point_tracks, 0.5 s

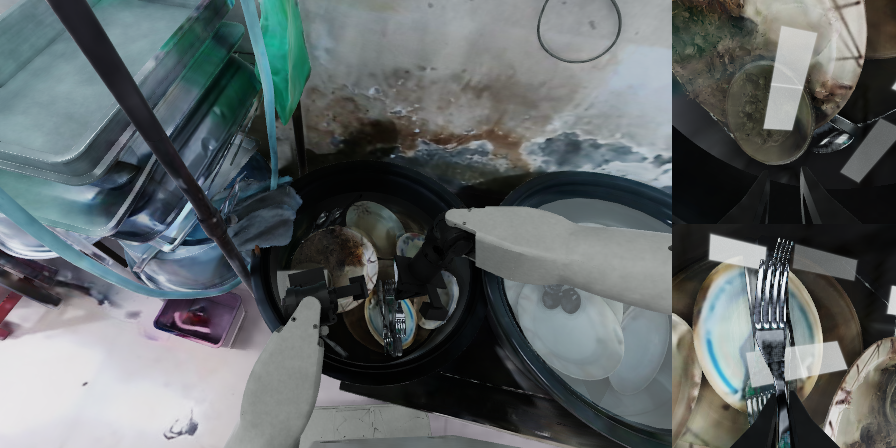R 139 155 723, -34 68 65, -93 -18 -31, 8. L -50 145 687, -6 13 99, 22 97 -11, 19. Base. Head -3 60. Camera 1507, 0 -49 -87
0: (428.7, 261.8, 0.645)
1: (405.4, 295.9, 0.727)
2: (394.3, 294.5, 0.719)
10: (311.0, 299.9, 0.568)
11: (313.6, 303.7, 0.685)
12: (309.7, 284.9, 0.689)
base: (0.000, 0.000, 0.000)
head: (-0.052, 1.048)

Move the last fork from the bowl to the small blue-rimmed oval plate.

0: (426.7, 281.1, 0.656)
1: (402.7, 312.5, 0.736)
2: (394.4, 311.5, 0.730)
10: (290.2, 304.2, 0.508)
11: (298.7, 305.8, 0.625)
12: (296.3, 284.5, 0.629)
base: (0.000, 0.000, -0.001)
head: (-0.051, 1.049)
